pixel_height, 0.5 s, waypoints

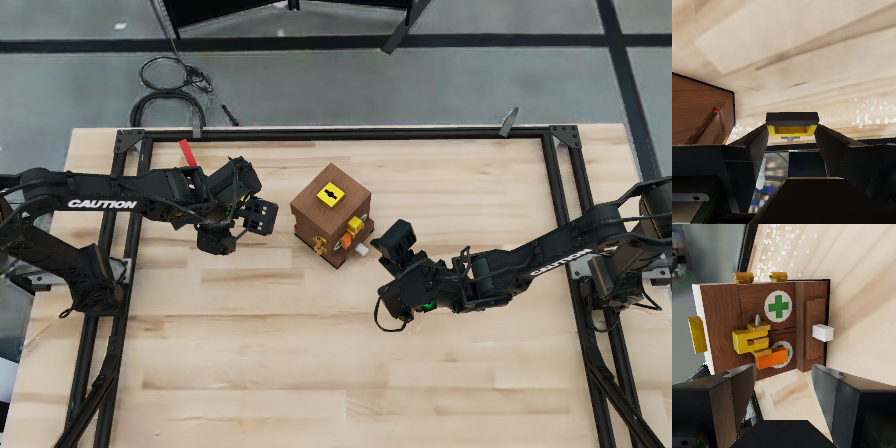R 71 920 369, -63 50 59, 36 87 -35, 44. L -189 949 478, 24 87 43, -93 9 35, 52. Camera 1022, -1 91 42, 100 1 0

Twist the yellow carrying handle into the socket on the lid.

R381252103500500500499 L257195127474454460459
